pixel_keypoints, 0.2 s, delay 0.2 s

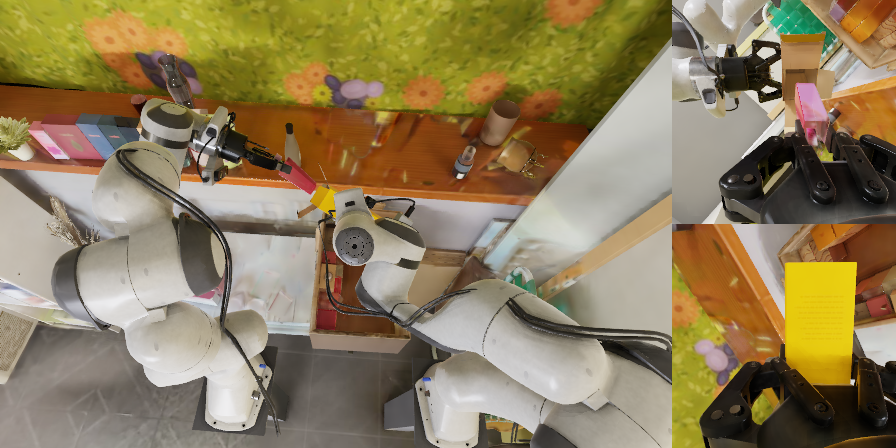R 57 -20 971, 7 -17 98, -54 82 18, 61. L -126 -143 919, 91 35 20, -10 -30 95, 26. Camera 1288, 2 -51 -86

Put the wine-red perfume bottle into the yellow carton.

R520500500525480504517498496 L424409513467435501468437528
